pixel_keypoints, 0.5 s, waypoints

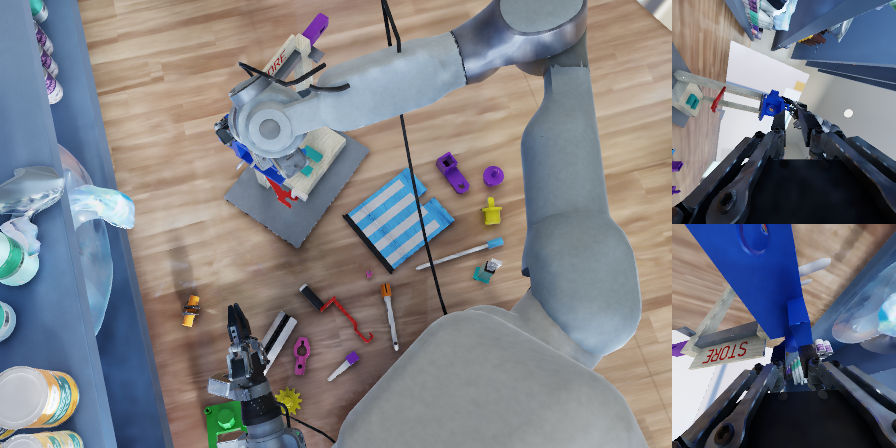R -182 -178 1119, -35 -15 92, -77 62 -19, 17. L -173 148 1112, -26 -97 3, -30 5 -95, 18. Camera 1433, 0 -27 -96

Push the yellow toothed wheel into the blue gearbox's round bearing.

R410345499407332500382359498 L417731500395632502403626498
